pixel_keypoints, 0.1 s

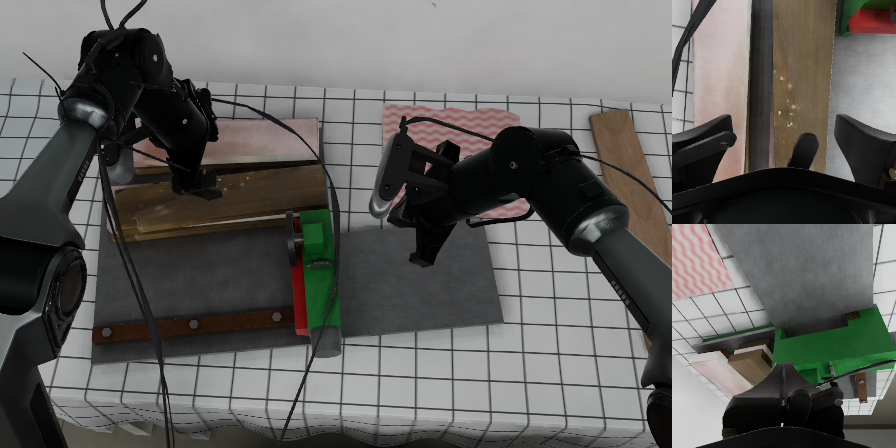R 75 -9 788, -46 22 86, -26 89 -37, 0. L -164 -81 864, 22 38 90, 13 90 -41, 86. Camera 876, -2 -43 -90

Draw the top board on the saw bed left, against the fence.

R626449500565478500561500500 L334336501377461502373359500
